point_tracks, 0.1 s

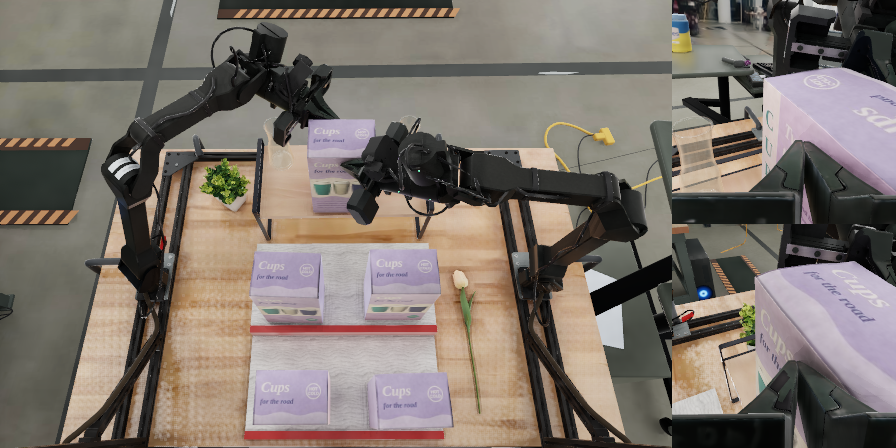R 21 -105 790, -80 -24 55, 46 -84 30, 0. L 0 -197 834, 87 49 -7, -47 77 -43, 0. Camera 1023, -1 -42 -91
0: (405.1, 178.9, 0.724)
1: (344.8, 171.4, 0.787)
2: (349.7, 162.7, 0.793)
10: (283.1, 93.4, 0.843)
11: (333.6, 126.0, 0.830)
12: (338.4, 119.1, 0.839)

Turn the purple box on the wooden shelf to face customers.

0: (405.7, 180.8, 0.719)
1: (344.9, 174.0, 0.782)
2: (349.8, 165.3, 0.788)
10: (282.7, 89.6, 0.842)
11: (333.7, 121.6, 0.831)
12: (338.4, 114.8, 0.840)
